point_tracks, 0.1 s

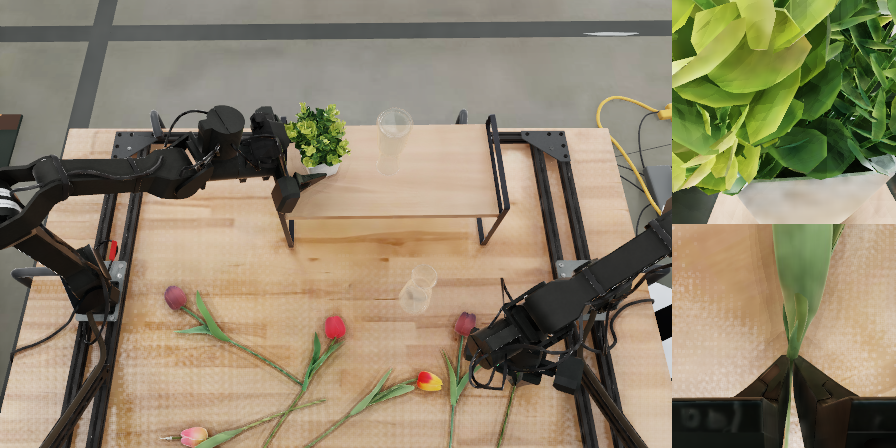R 320 281 964, 10 73 68, 90 23 -38, 2. L -41 -119 960, 89 -12 44, 31 87 -38, 80. Camera 1014, 0 -42 -91
0: (525.2, 343.0, 0.883)
1: (509.8, 379.9, 0.968)
2: (522.3, 384.0, 0.960)
10: (247.6, 161.5, 0.907)
11: (321.0, 180.5, 0.941)
12: (304.5, 133.9, 0.979)

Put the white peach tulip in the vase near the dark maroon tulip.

0: (525.4, 343.1, 0.883)
1: (510.4, 380.1, 0.968)
2: (521.9, 383.9, 0.960)
10: (247.8, 161.6, 0.907)
11: (321.5, 180.5, 0.940)
12: (304.8, 133.6, 0.979)
